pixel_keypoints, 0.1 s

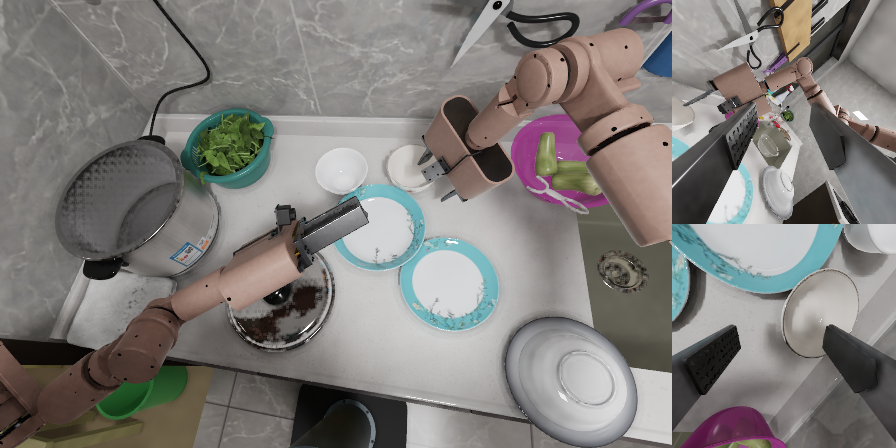R 205 -94 661, -3 19 98, -49 -86 15, 82. L 25 -15 440, 87 -48 -12, 2 28 -96, 51. Camera 684, -14 -40 -91

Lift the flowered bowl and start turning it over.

R618402521608463518584408516 L444544500520493505516474495
